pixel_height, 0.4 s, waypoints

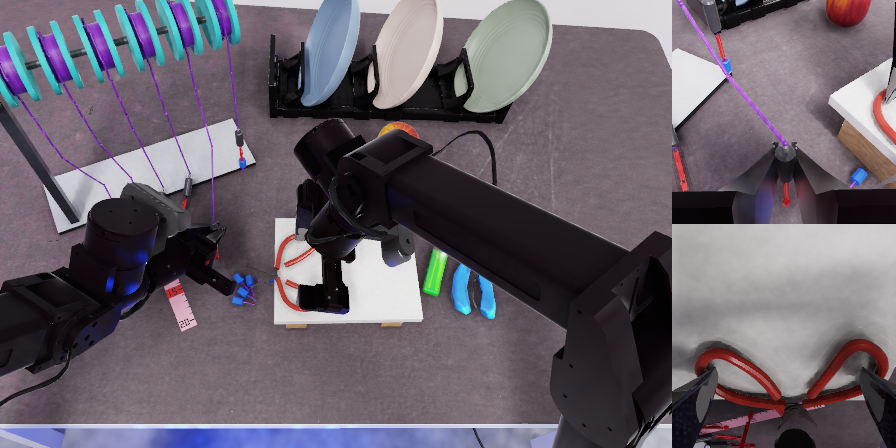R 5 627 299, -35 94 -1, 5 0 -100, 91. L -110 619 339, 47 55 69, 83 -3 -55, 10. Camera 712, 7 86 50, 100 -8 0

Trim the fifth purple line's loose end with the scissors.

R302267085500500500501 L199197070483460510490
